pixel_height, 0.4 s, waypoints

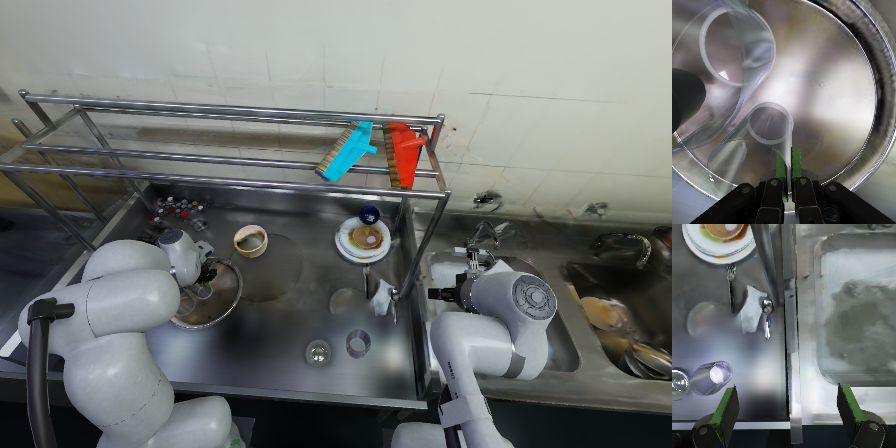R 327 698 369, 2 88 48, 100 0 -6, 87. L -518 1010 578, -5 99 10, 97 3 24, 6. Camera 1096, 1 74 67, 100 -2 0

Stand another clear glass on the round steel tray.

R450295398500500500501 L206282083500500501494
